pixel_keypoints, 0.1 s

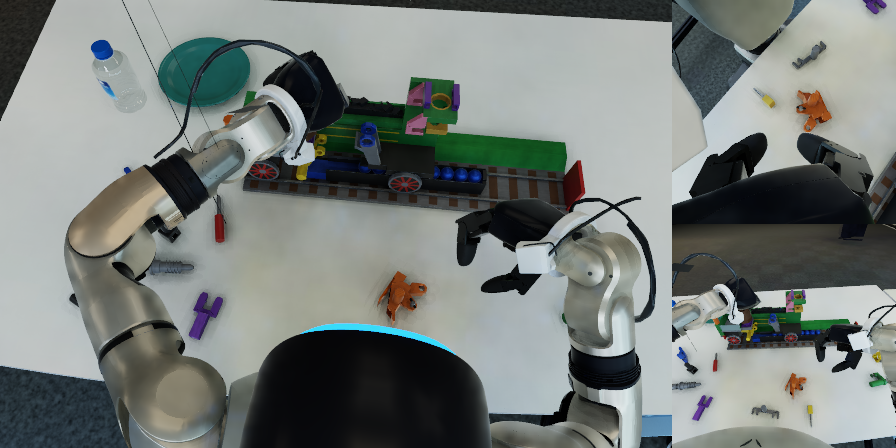R 176 59 602, -42 64 64, -57 -74 37, 30, tips -16 60 133, -16 98 130, -51 38 63. L -49 -159 665, -26 -17 95, 91 -37 18, 32, tips 5 59 127, 6 99 133, 43 37 57. Camera 699, 0 -44 -90

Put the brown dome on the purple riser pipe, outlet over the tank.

R707475501656597498625544502t500500500i500500500 L493305495480305494446334488t500501500i500500500
